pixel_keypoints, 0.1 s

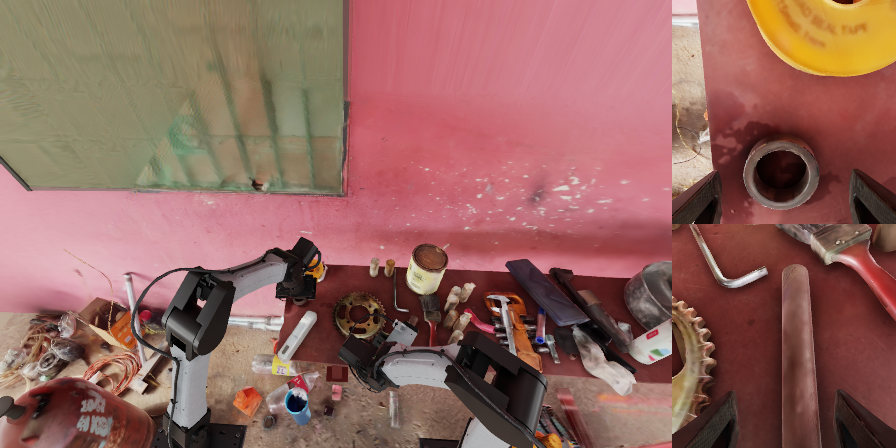R 167 331 836, 41 -3 91, 82 46 -35, 55. L -116 219 950, 3 50 87, 100 2 -5, 71. Camera 870, -1 -69 -72

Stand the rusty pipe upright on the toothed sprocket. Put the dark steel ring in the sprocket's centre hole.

R548710516549672512571693512 L458587514476607511450606510
